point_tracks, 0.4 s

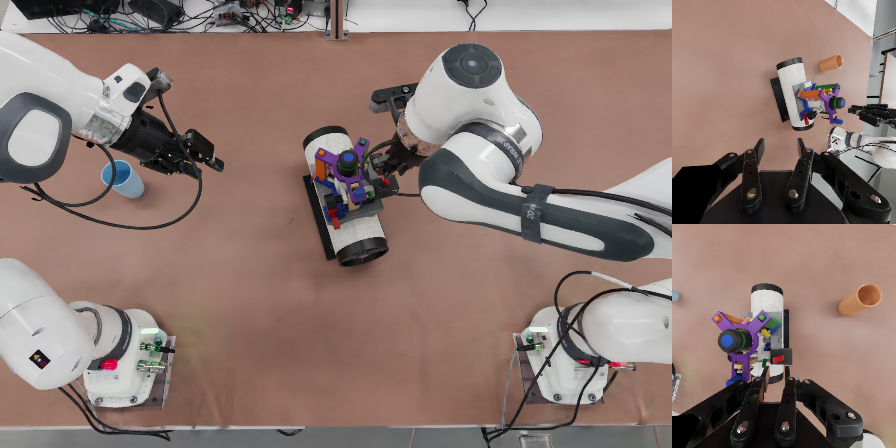R 119 -107 809, -12 24 96, 95 -25 18, 25. L -241 -102 751, 53 29 80, 85 -20 -49, 54. Camera 1038, 0 -35 -94
0: (412.6, 146.1, 0.693)
1: (384.2, 173.9, 0.805)
2: (404.9, 168.8, 0.813)
10: (150.1, 140.8, 0.656)
11: (221.5, 164.5, 0.733)
12: (194.5, 174.8, 0.770)

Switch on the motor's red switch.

0: (402.1, 148.6, 0.699)
1: (377.5, 172.7, 0.814)
2: (398.2, 167.4, 0.820)
10: (150.1, 140.6, 0.656)
11: (221.5, 164.3, 0.733)
12: (194.5, 174.6, 0.770)
